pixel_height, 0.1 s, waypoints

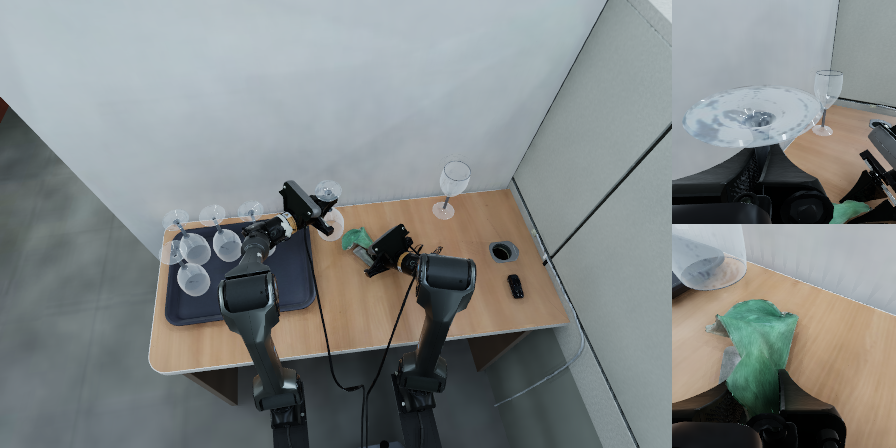R 83 1017 557, -51 62 60, 76 1 65, 27. L -32 847 615, 76 19 62, 63 1 -78, 7. Camera 1047, -2 84 54, 100 3 0

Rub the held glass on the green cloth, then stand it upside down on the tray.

R384246039509489498473 L332200200500500501493
